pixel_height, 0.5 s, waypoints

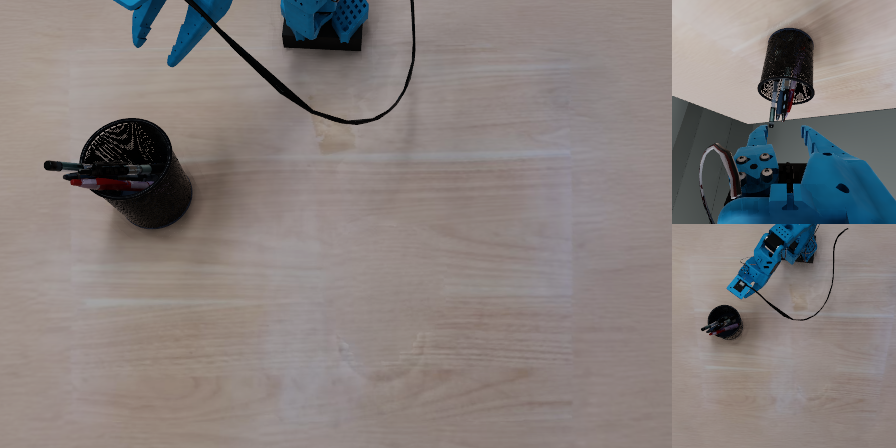R -156 363 307, -46 66 -59, 83 10 -54, 29. Camera 538, 0 93 36, 100 0 0

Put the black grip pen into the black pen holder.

R159044174501500499501
